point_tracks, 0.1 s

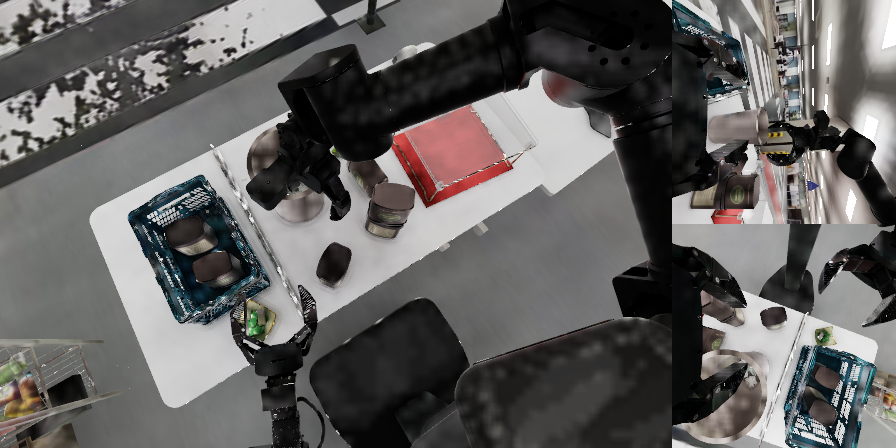R -44 -39 736, -2 46 89, -78 -57 27, 96. L -121 112 667, -16 -94 29, 98 -13 13, 97. Camera 956, 0 -30 -95
0: (312.8, 170.6, 0.629)
1: (336.6, 220.7, 0.720)
2: (293.8, 189.8, 0.751)
10: (278.6, 350.8, 0.632)
11: (302.3, 279.2, 0.675)
12: (239.6, 288.4, 0.659)

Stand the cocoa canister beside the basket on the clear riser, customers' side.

0: (317.9, 190.2, 0.639)
1: (343.7, 233.7, 0.733)
2: (298.5, 205.4, 0.761)
10: (265.5, 351.0, 0.632)
11: (291.4, 280.1, 0.678)
12: (228.5, 287.9, 0.661)
